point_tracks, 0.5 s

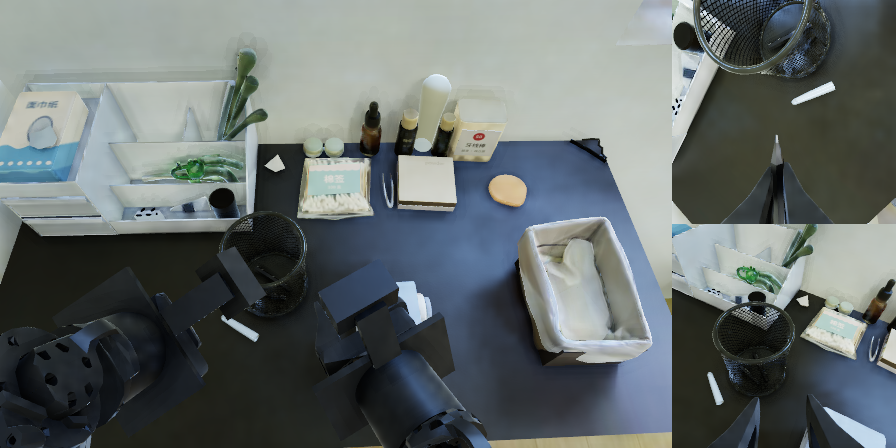R 2 70 408, -42 -47 78, 87 -46 19, 28. L -145 93 427, 5 2 100, 56 83 -5, 6. Camera 533, 1 -50 -86
0: (414.4, 414.5, 0.315)
1: (313.7, 319.4, 0.403)
2: (362.5, 291.9, 0.413)
10: (104.1, 363.6, 0.307)
11: (183.6, 339.6, 0.426)
12: (167.9, 315.3, 0.427)

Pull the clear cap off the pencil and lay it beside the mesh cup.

0: (478.4, 420.5, 0.311)
1: (364.0, 317.7, 0.398)
2: (417.1, 291.0, 0.408)
10: (159.2, 374.8, 0.324)
11: (215.6, 354.9, 0.442)
12: (206.0, 335.7, 0.444)
